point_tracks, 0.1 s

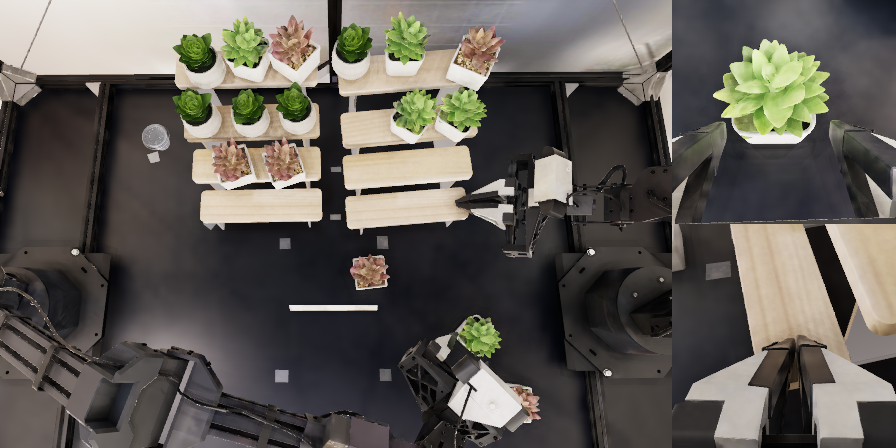R 205 -33 667, -86 -1 50, 14 -97 22, 0. L 203 195 629, 53 -40 75, 72 67 -16, 57. Camera 713, 0 -21 -98
0: (547.2, 202.2, 0.607)
1: (463.2, 209.5, 0.665)
2: (464.1, 197.6, 0.669)
10: (442.9, 410.7, 0.539)
11: (489.8, 371.2, 0.623)
12: (450.4, 334.4, 0.635)

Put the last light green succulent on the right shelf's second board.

0: (546.7, 203.4, 0.609)
1: (463.5, 211.5, 0.670)
2: (464.2, 199.7, 0.674)
10: (444.4, 397.6, 0.563)
11: (489.5, 361.1, 0.647)
12: (451.2, 325.4, 0.659)
